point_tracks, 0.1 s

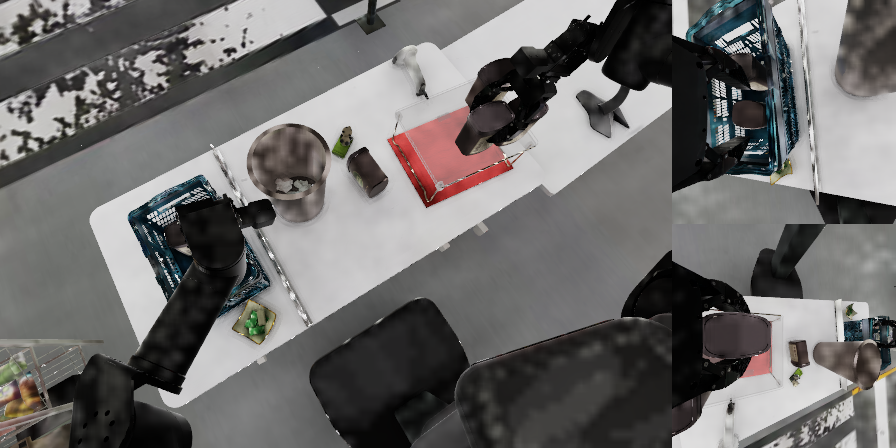R 339 -223 825, -45 45 77, -42 -87 27, 65. L -281 83 830, -23 39 89, 42 86 -27, 88. Camera 956, 0 -30 -95
0: (526.7, 89.0, 0.732)
1: (492.0, 142.5, 0.813)
2: (472.7, 113.3, 0.836)
10: (211.1, 241.6, 0.723)
11: (223.1, 280.7, 0.815)
12: (207.8, 239.4, 0.845)

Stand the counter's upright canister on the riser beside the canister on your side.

0: (525.2, 91.1, 0.739)
1: (489.4, 141.5, 0.821)
2: (473.4, 117.5, 0.841)
10: (212.3, 244.3, 0.733)
11: (223.4, 282.4, 0.826)
12: (209.3, 241.1, 0.855)
